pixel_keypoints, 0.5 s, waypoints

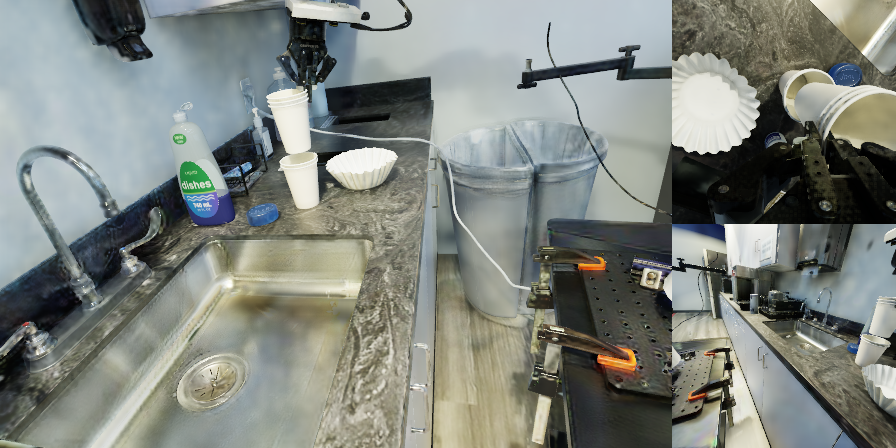R -65 -277 842, -5 92 39, -92 11 -38, 7. Camera 391, -15 -87 -47

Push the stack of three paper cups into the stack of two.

R472232507474321503466321506
